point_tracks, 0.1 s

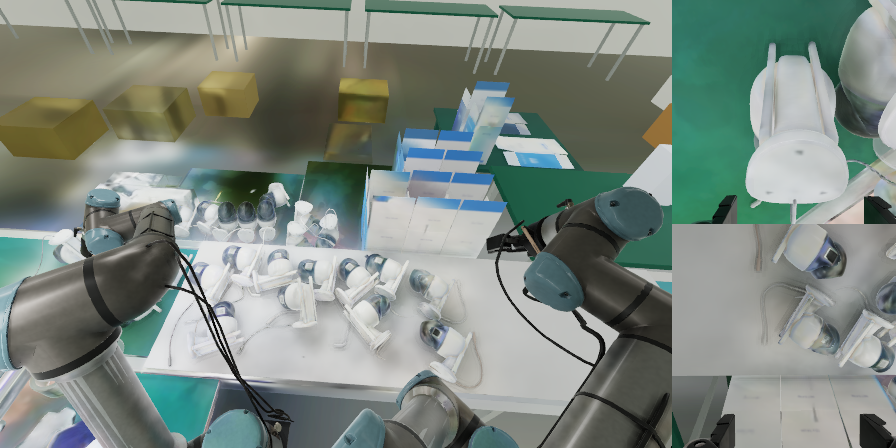R 404 63 724, -1 25 97, -100 -7 1, 87. L -764 174 967, -44 79 42, 55 61 -56, 87. Camera 1098, 3 -69 -72
0: (542.0, 240.4, 0.607)
1: (531.5, 252.3, 0.723)
2: (485.5, 249.1, 0.724)
10: (96.3, 250.8, 0.916)
11: (93.9, 292.3, 0.937)
12: (90.2, 267.8, 0.997)

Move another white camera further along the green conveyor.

10: (100.9, 255.3, 0.933)
11: (98.3, 296.0, 0.953)
12: (94.4, 271.7, 1.014)
